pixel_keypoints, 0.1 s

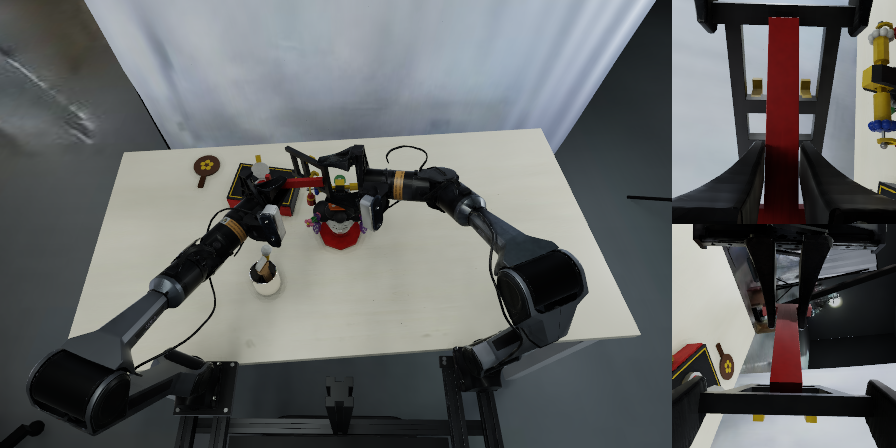R -15 -87 771, -95 -9 29, -15 -70 -70, 88. L -111 -78 782, 58 -63 51, 15 70 70, 18. Camera 934, -1 -53 -85

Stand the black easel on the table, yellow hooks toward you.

R553437506500456505492401518 L408492512451448504448430510
